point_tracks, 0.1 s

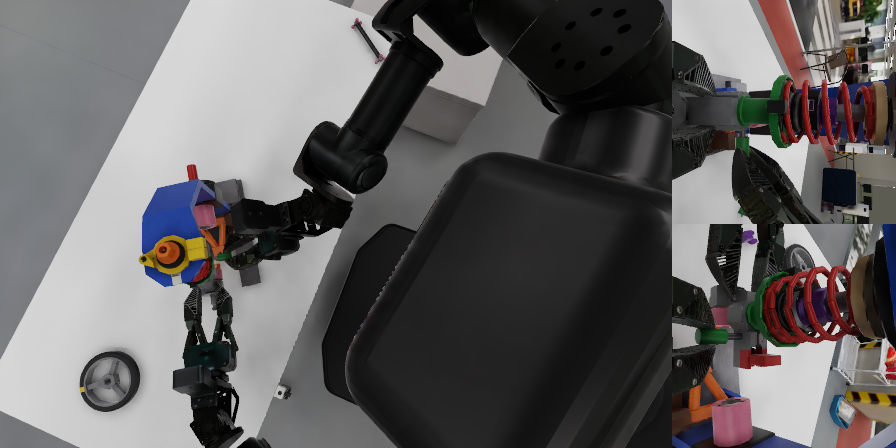R -209 62 817, -76 33 56, -21 -94 28, 14. L -251 123 814, -18 -87 46, 98 -18 5, 26. Camera 958, 0 -18 -98
0: (270.2, 235.9, 0.750)
1: (230.7, 263.7, 0.812)
2: (228.4, 246.9, 0.822)
10: (210.6, 348.3, 0.759)
11: (219.7, 284.5, 0.816)
12: (196.2, 288.8, 0.813)

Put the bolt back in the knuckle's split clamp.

0: (268.0, 236.0, 0.749)
1: (228.3, 260.1, 0.814)
2: (226.9, 250.4, 0.820)
10: (210.7, 348.0, 0.759)
11: (213.1, 285.4, 0.814)
12: (202.9, 287.3, 0.813)
